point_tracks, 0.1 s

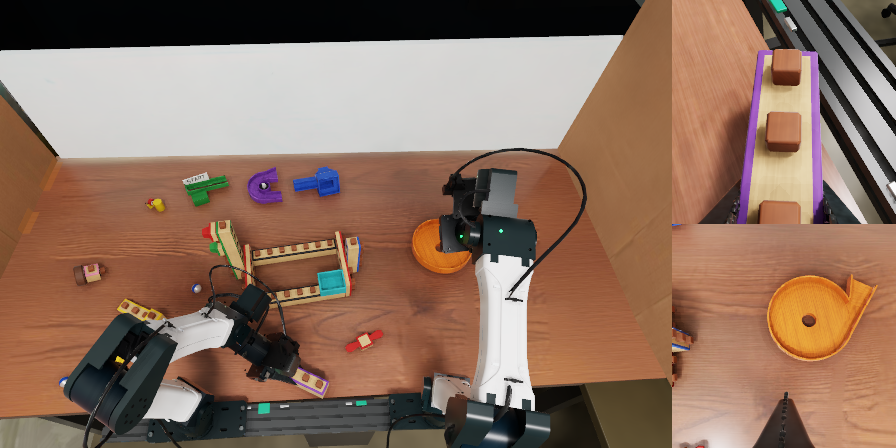R 234 9 799, 0 -4 100, 99 -13 0, 0. L -91 330 893, 70 63 33, -40 73 -55, 32. Camera 964, 0 -56 -83
0: (476.3, 232.5, 0.679)
1: (449.9, 229.5, 0.799)
2: (460.0, 228.2, 0.799)
10: (252.2, 345.5, 0.854)
11: (289.0, 385.7, 0.879)
12: (299.7, 363.7, 0.908)

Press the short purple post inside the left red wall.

0: (477.6, 231.3, 0.688)
1: (455.2, 230.1, 0.808)
2: (465.4, 228.9, 0.807)
10: (255.4, 334.4, 0.832)
11: (292.3, 366.9, 0.882)
12: (297.1, 358.5, 0.890)
